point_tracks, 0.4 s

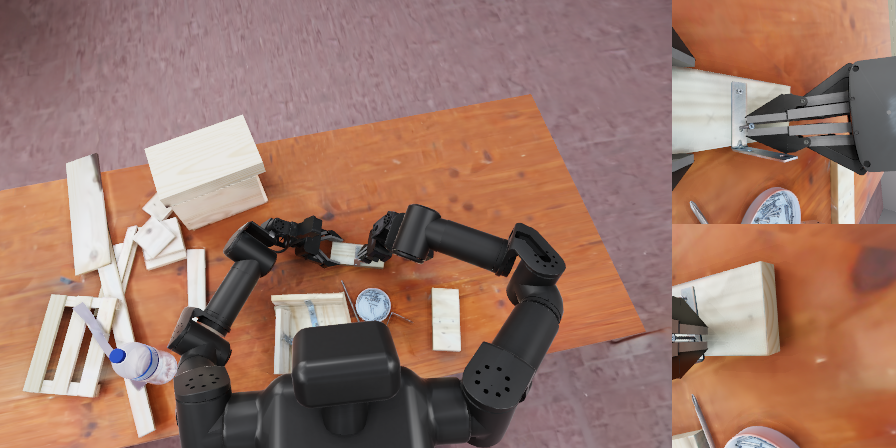R 76 93 1257, -43 42 80, -16 84 -52, 6. L 3 81 1286, 83 31 47, -12 91 -40, 64. Camera 1226, -2 -41 -91
0: (385.0, 240.5, 1.161)
1: (363.6, 253.0, 1.264)
2: (362.4, 261.0, 1.251)
10: (301.1, 239.9, 1.230)
11: (335.4, 266.1, 1.269)
12: (338.9, 238.7, 1.303)

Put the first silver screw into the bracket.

0: (384.6, 240.3, 1.162)
1: (363.0, 253.6, 1.263)
2: (362.1, 259.9, 1.253)
10: (301.1, 239.9, 1.230)
11: (336.3, 259.3, 1.277)
12: (338.1, 245.2, 1.294)
